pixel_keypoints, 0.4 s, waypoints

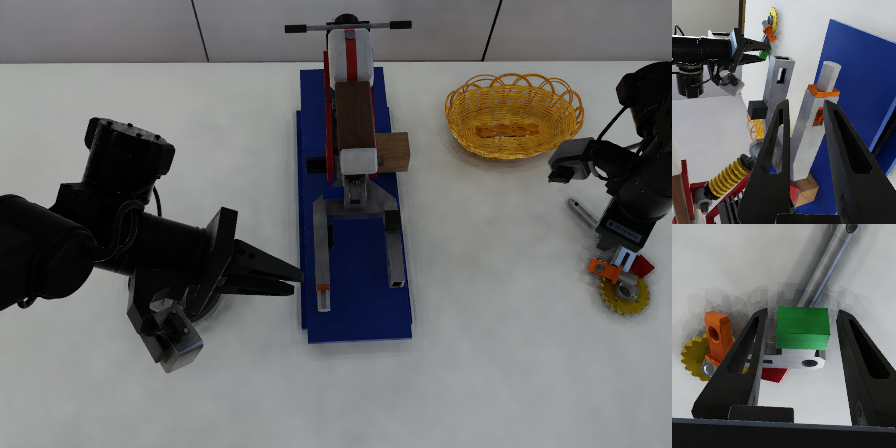R 335 6 735, 2 41 91, 56 -76 33, 44. L -49 54 575, 91 26 32, -42 56 72, 23. Camera 684, 0 -45 -89

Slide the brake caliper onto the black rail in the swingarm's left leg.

R818438500770517510777498490 L323537500442599498456569503
